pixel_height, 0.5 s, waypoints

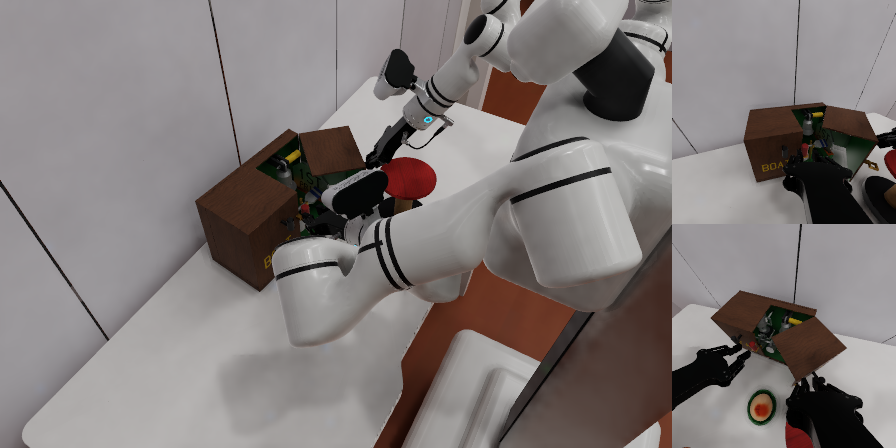R 68 680 753, -51 85 13, 24 0 97, 14. L -39 696 626, -54 49 69, 79 0 61, 24. Camera 849, 0 76 66, 100 0 0

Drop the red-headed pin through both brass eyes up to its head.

R371161169 L307212137500500500499
